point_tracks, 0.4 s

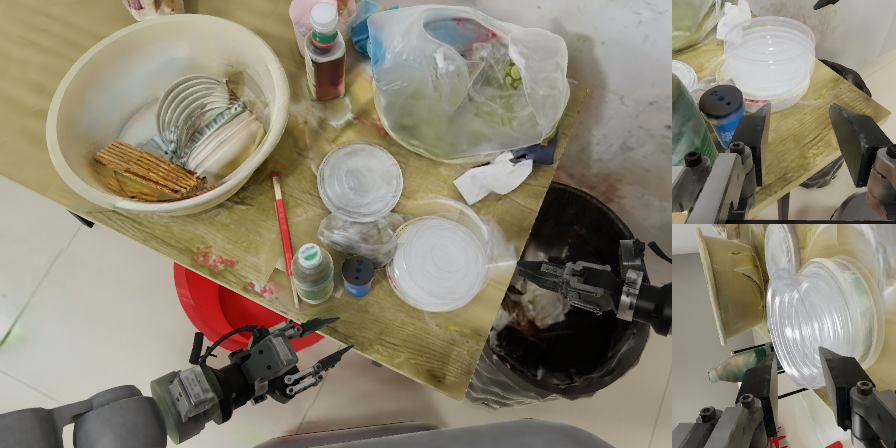R 268 65 881, -86 -24 46, 33 44 83, 30. L 5 147 823, 80 -28 53, 48 82 -30, 39. Camera 962, 0 -34 -94
0: (615.3, 294.2, 0.826)
1: (524.0, 262.8, 0.860)
2: (526.6, 276.4, 0.902)
10: (261.1, 371.9, 0.759)
11: (350.4, 354.9, 0.814)
12: (328.6, 315.6, 0.832)

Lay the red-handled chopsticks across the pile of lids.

0: (579.8, 268.1, 0.798)
1: (485.4, 248.0, 0.850)
2: (497.1, 260.6, 0.888)
10: (261.1, 371.9, 0.759)
11: (350.5, 355.3, 0.814)
12: (328.4, 315.4, 0.832)
